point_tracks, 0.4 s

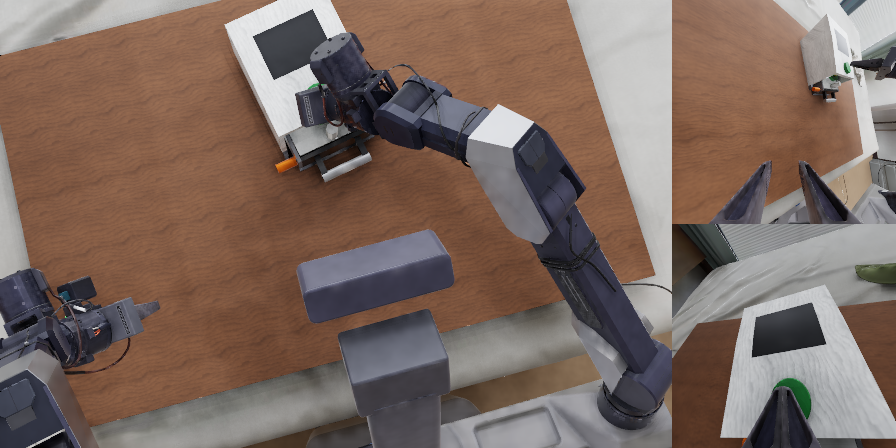R -26 -192 1217, -41 -27 87, 89 -31 32, 0. L -261 116 1148, 52 -22 82, 77 -29 -57, 26. Camera 1342, 0 -15 -99
0: (353.4, 103.5, 1.112)
1: (312.0, 93.6, 1.214)
2: (324.4, 90.0, 1.220)
10: (77.7, 337.3, 1.050)
11: (156.6, 304.6, 1.135)
12: (135.0, 312.3, 1.162)

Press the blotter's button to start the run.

0: (353.4, 106.2, 1.123)
1: (312.7, 96.7, 1.225)
2: (325.0, 93.0, 1.232)
10: (77.7, 337.5, 1.050)
11: (156.7, 304.7, 1.135)
12: (135.0, 312.5, 1.162)
